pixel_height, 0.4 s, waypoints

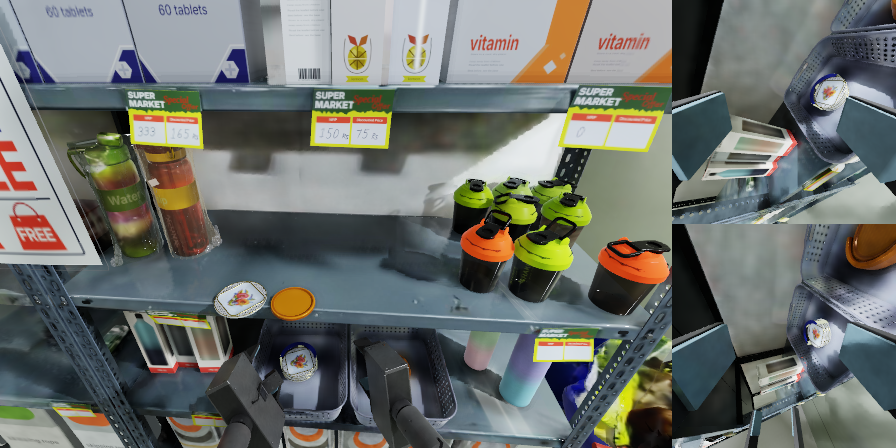R 60 588 434, -32 38 87, 13 93 -35, 82. L -150 590 424, 1 35 94, 50 81 -31, 81. Base. Camera 823, 0 50 87, 100 0 0

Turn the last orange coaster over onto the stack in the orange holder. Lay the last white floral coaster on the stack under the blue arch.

R339361303515500506501 L247358307515513547501 B500500500
